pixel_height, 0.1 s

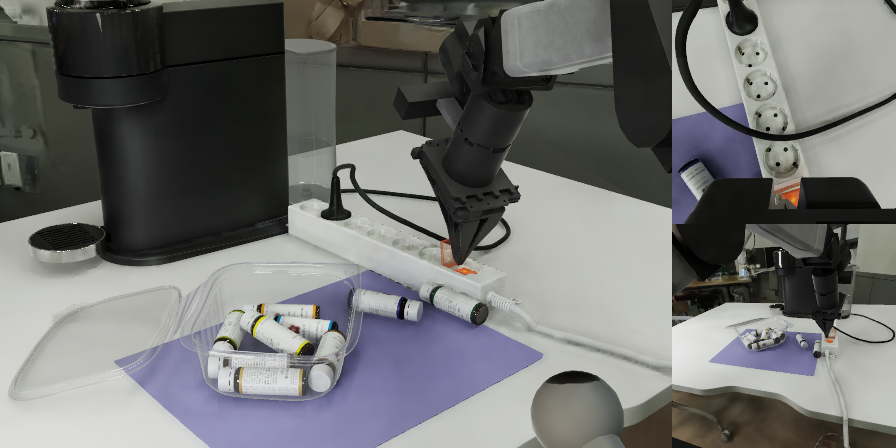R 134 362 826, -21 87 44, 90 0 43, 0. Camera 421, 0 37 93, 100 0 0

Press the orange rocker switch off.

R460273040497499499500
